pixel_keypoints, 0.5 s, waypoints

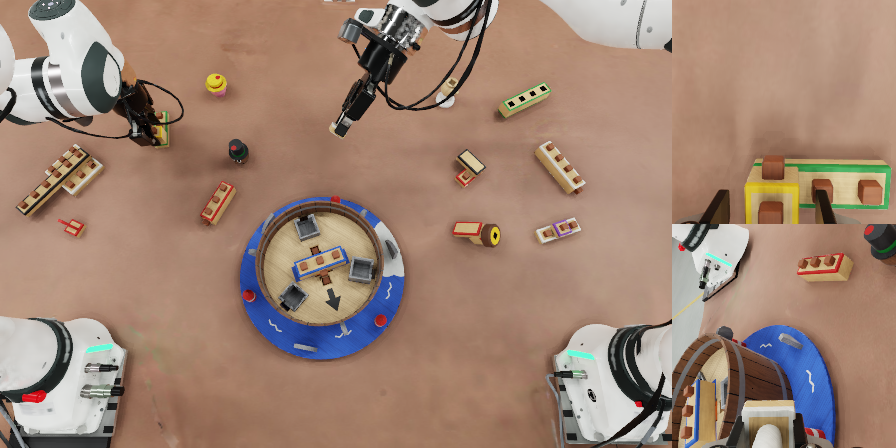R 10 -190 771, -53 79 32, -7 -41 91, 31. L -428 -217 925, 1 32 95, -14 -94 32, 55. Camera 849, 0 -32 -95

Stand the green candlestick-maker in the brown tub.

R538274484504360507503356471 L295317500321354493320373507
